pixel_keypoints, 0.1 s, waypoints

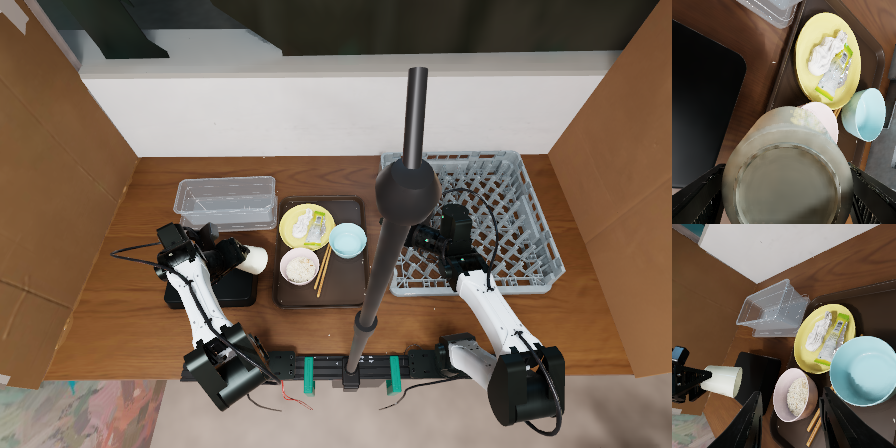R 130 -4 870, -76 -34 55, 57 7 82, 32. L -257 87 897, 34 -4 94, 77 -57 -31, 63. Camera 1006, 0 -51 -86

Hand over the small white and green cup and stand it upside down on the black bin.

R602547497560510518576507509 L355565489383557513368568484
